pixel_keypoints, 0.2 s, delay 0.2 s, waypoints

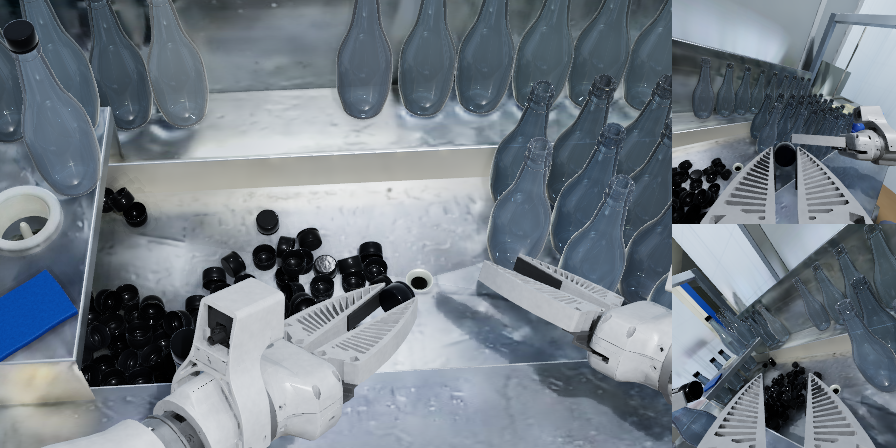R 173 47 925, -72 -37 59, 65 -7 75, 56. L 48 73 834, 67 -35 66, 75 30 -59, 27. Camera 981, 0 -59 -81

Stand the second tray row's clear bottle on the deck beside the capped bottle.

R823667513725551552794538513 L461714499564628509546616490
